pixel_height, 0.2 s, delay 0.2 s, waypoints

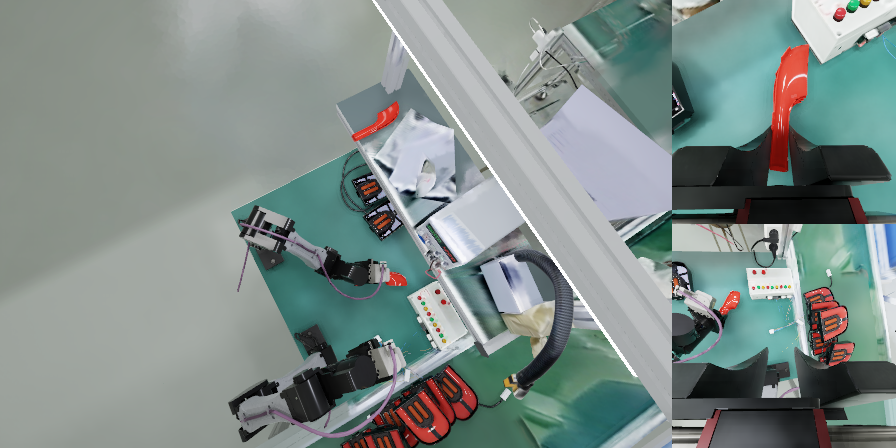R 104 912 -135, 73 66 17, 36 -16 -92, 41. L 138 1216 105, 81 58 0, -2 2 -100, 23. Camera 1252, 0 97 23, 100 0 0

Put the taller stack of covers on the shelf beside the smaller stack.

R377360341501501501501 L378274063497498492477
